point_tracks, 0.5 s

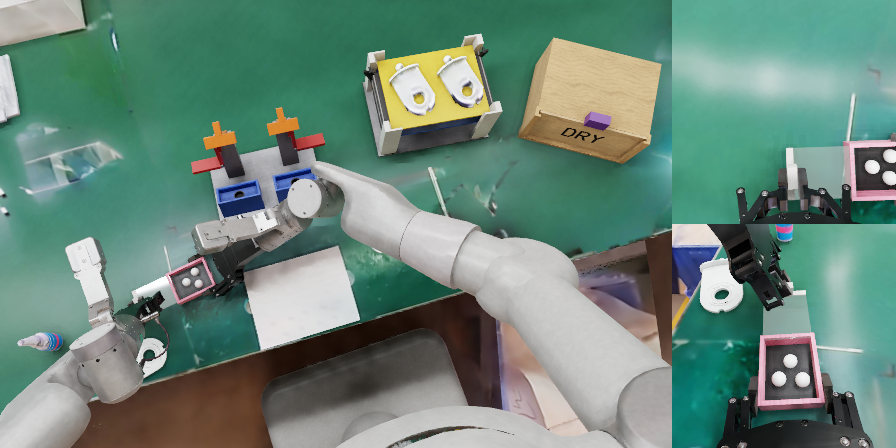R -225 85 1028, -77 48 41, -44 -87 21, 56. L -330 135 995, -19 -15 97, 90 -43 10, 10. Camera 1036, 0 -23 -97
0: (254.9, 240.4, 0.979)
1: (213.4, 293.5, 1.020)
2: (196.2, 254.0, 1.036)
10: (126.3, 328.8, 0.879)
11: (145.7, 301.5, 0.997)
12: (129.0, 309.4, 0.994)

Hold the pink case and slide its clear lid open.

0: (255.1, 240.5, 0.979)
1: (215.4, 297.4, 1.019)
2: (194.8, 250.2, 1.038)
10: (126.0, 329.9, 0.867)
11: (150.2, 301.1, 0.986)
12: (126.8, 311.4, 0.982)
